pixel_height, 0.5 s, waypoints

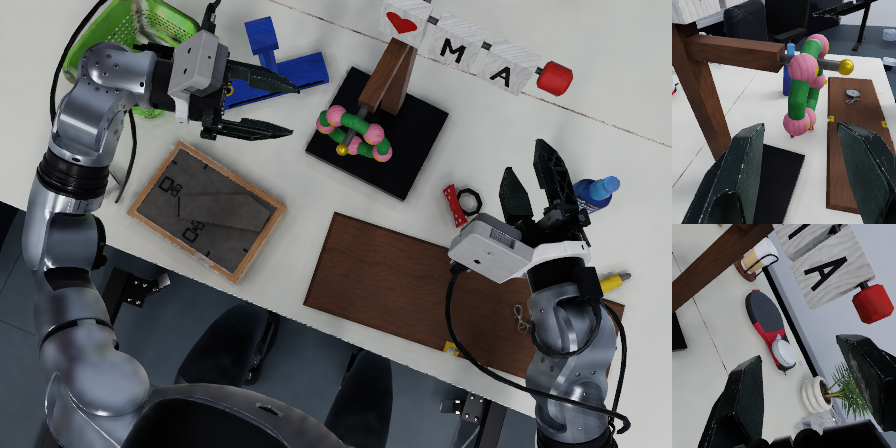R 179 576 169, -12 22 97, 30 -92 25, 49. L -52 608 237, 97 17 -14, -14 -1 -99, 41. Camera 833, 0 98 19, 100 0 0

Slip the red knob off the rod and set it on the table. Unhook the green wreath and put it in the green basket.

R558125306529505464499 L285109225500499500499
